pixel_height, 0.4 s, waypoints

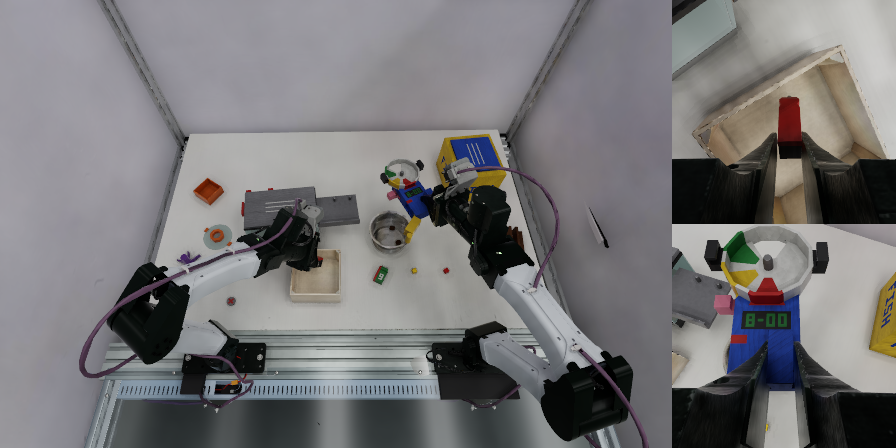R 203 714 496, -41 24 88, 90 0 43, 16. L -78 891 417, 45 78 43, 85 -23 -46, 17. Camera 966, -2 86 51, 100 2 0

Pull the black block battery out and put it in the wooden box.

R428197252500498500484 L312263063500501504483
